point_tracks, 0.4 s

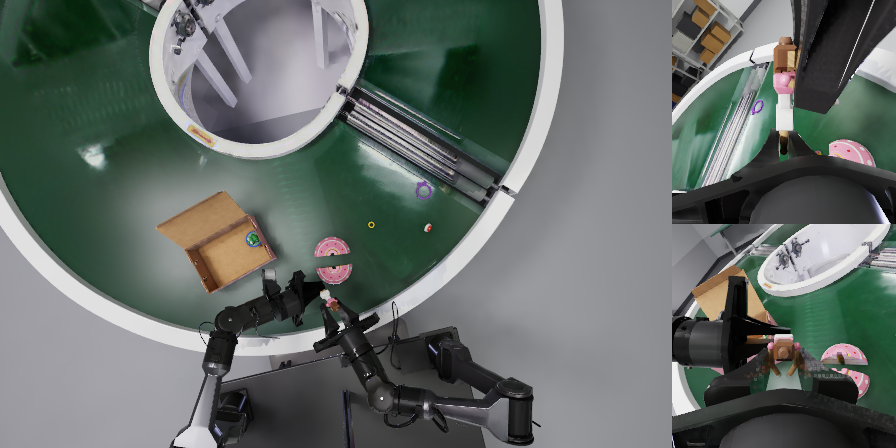R -13 189 950, -50 -75 43, 84 -30 45, 27. L -41 149 969, 82 -28 50, -10 79 61, 6. Camera 1189, 1 -4 -100
0: (358.0, 352.6, 0.899)
1: (321.6, 310.5, 0.940)
2: (339.0, 302.4, 0.961)
10: (272.3, 307.3, 0.909)
11: (318.0, 291.5, 0.977)
12: (318.8, 283.8, 0.961)

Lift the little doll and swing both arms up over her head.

0: (358.0, 352.4, 0.899)
1: (322.6, 309.9, 0.942)
2: (338.2, 302.6, 0.961)
10: (273.2, 304.7, 0.892)
11: (318.2, 285.4, 0.961)
12: (320.3, 281.4, 0.945)
